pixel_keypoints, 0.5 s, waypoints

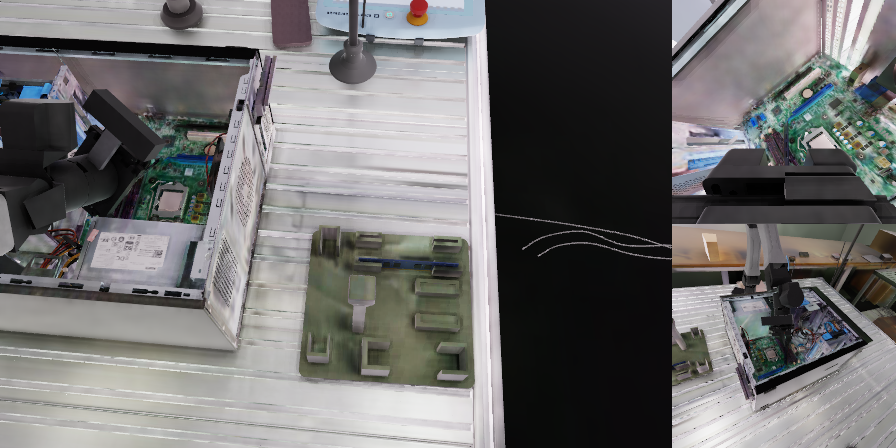R -303 -50 729, 17 -26 95, 74 67 5, 14. Camera 676, -2 -45 -89

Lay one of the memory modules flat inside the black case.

R227474493278436496301466492
